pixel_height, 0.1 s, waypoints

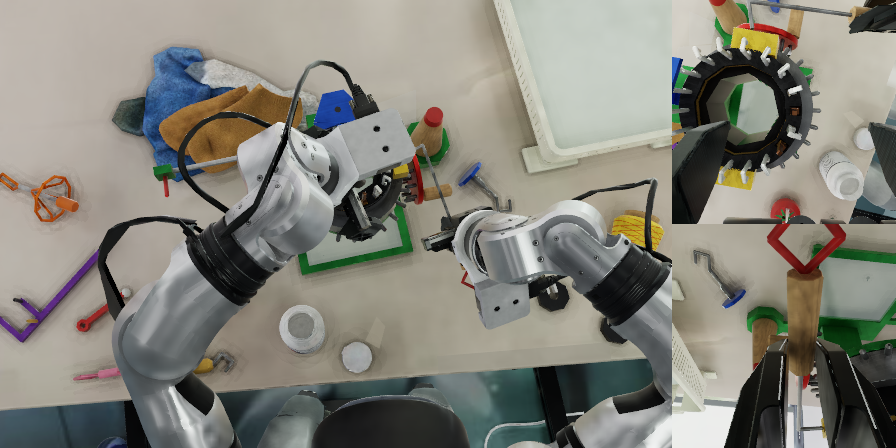R 135 740 190, -12 94 32, -94 0 -35, 14. L 21 669 218, 40 90 16, 38 0 -93, 80. Camera 927, 0 96 26, 100 0 0

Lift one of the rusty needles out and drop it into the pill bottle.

R454237186500500500486 L356190258500500500501
